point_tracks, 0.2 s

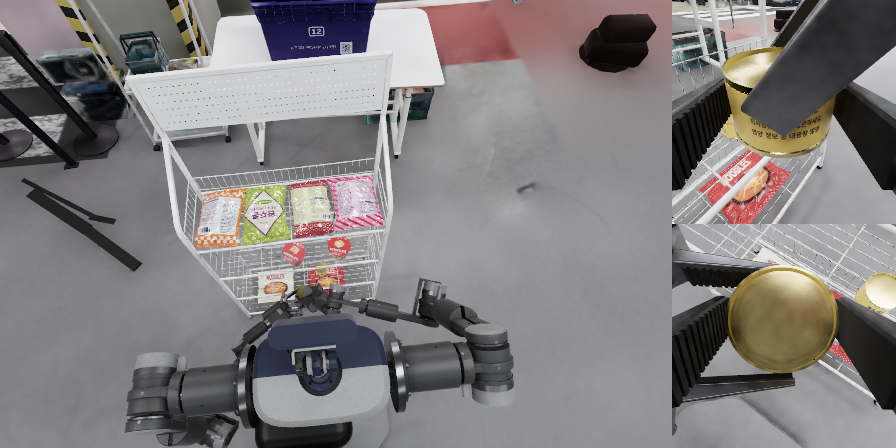R -135 293 1566, -37 -2 93, 76 -58 29, 61. L -136 302 1578, 71 -50 48, 69 62 -37, 61. Camera 1163, -2 -48 -87
0: (313.0, 298.5, 1.455)
1: (296.7, 298.7, 1.554)
2: (311.7, 286.7, 1.578)
10: (282.3, 311.7, 1.519)
11: (310.6, 301.0, 1.563)
12: (298.1, 287.8, 1.592)

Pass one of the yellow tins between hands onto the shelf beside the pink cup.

0: (313.4, 298.4, 1.453)
1: (295.7, 299.7, 1.551)
2: (313.3, 285.7, 1.578)
10: (282.3, 311.7, 1.519)
11: (310.1, 300.5, 1.564)
12: (298.6, 288.4, 1.591)
